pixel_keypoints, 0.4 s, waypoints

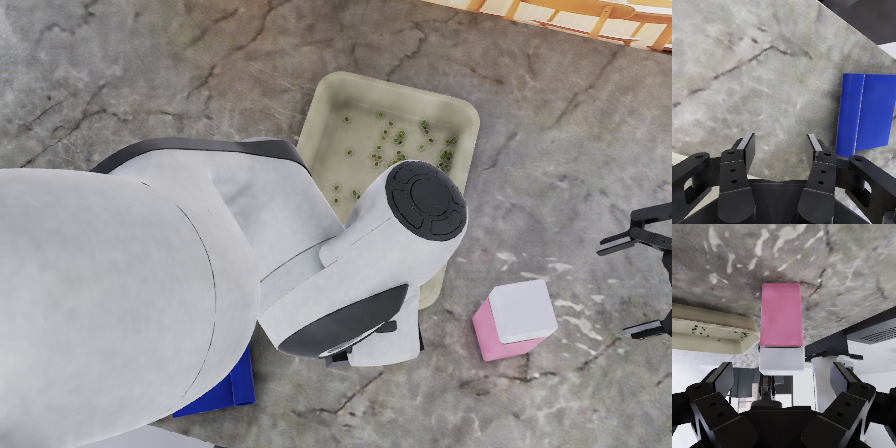R 301 71 753, -83 34 45, 18 91 -37, 85. L -11 112 810, -24 40 89, -95 7 -29, 46. Camera 871, 0 -37 -93

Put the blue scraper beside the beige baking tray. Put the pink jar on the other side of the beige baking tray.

R880545500763531500794669500 L423636486377685487437675489
